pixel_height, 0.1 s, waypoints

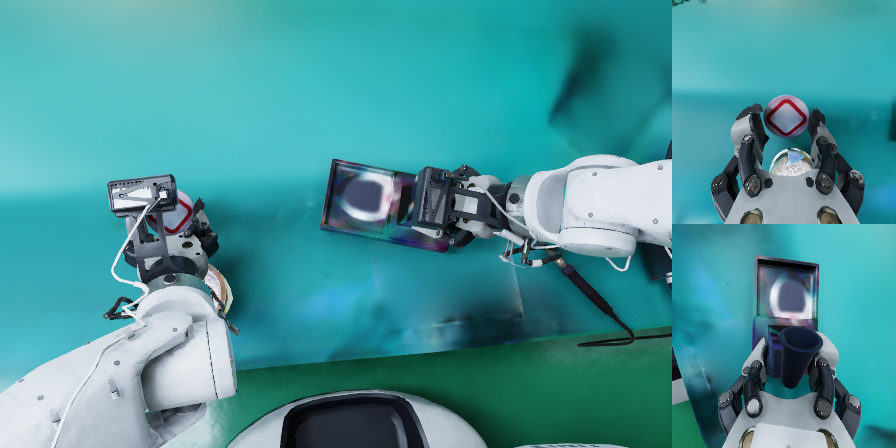R 209 800 261, -63 74 22, 14 -17 98, 55. L -121 780 233, -18 57 80, 98 1 20, 59. Camera 867, 11 95 28, 99 -11 0

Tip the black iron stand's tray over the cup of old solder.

R420207052500501500460 L177218073500500500490
